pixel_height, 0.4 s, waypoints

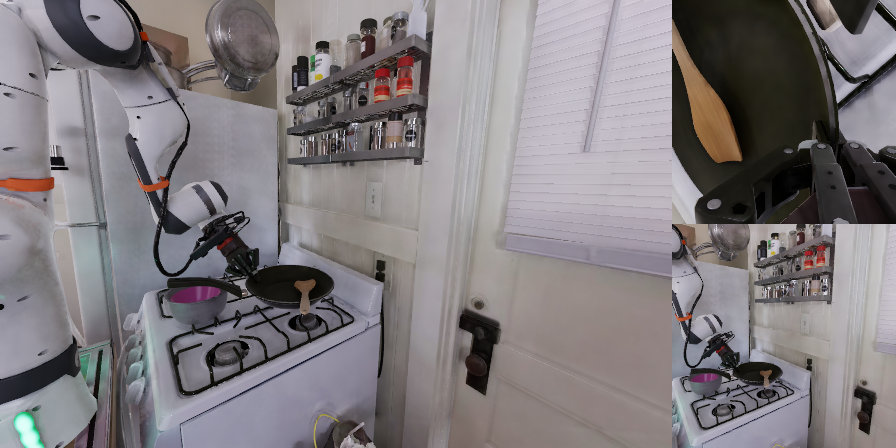R -245 319 749, 59 80 -9, -79 59 14, 6. Camera 442, 0 18 98, 100 -3 0

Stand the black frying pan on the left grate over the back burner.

R237261138500466498494
